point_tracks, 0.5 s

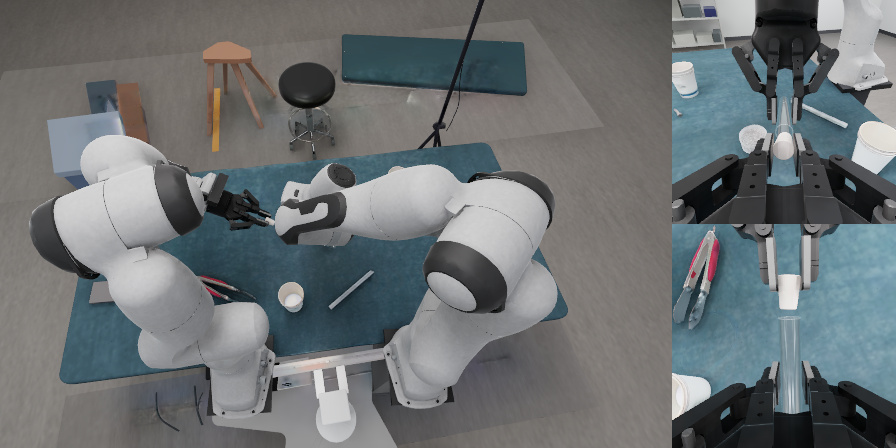R -124 13 1048, -42 37 83, 19 -86 48, 19. L -213 -16 1034, 89 35 29, -18 86 -48, 18. Camera 1095, 0 -48 -88
0: (308.5, 212.3, 0.948)
1: (292.6, 234.0, 1.039)
2: (295.8, 222.7, 1.057)
10: (222.8, 203.4, 0.999)
11: (261.3, 224.1, 1.025)
12: (264.9, 213.0, 1.043)

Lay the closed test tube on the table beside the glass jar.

0: (308.5, 212.3, 0.948)
1: (293.4, 231.4, 1.043)
2: (295.1, 225.4, 1.053)
10: (223.1, 203.3, 0.997)
11: (262.6, 221.3, 1.027)
12: (264.5, 215.5, 1.037)
